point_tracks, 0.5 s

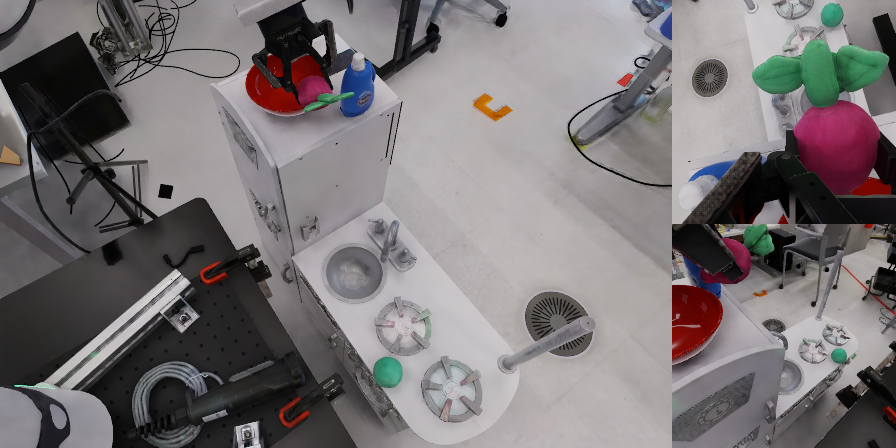R -38 -225 744, 37 75 54, -90 44 1, 52. Camera 1034, 0 -48 -88
0: (282.9, 21.1, 0.679)
1: (332.9, 82.5, 0.744)
2: (294.7, 101.2, 0.744)

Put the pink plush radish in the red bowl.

0: (258.7, 2.5, 0.734)
1: (298.1, 67.5, 0.782)
2: (281.9, 75.1, 0.785)
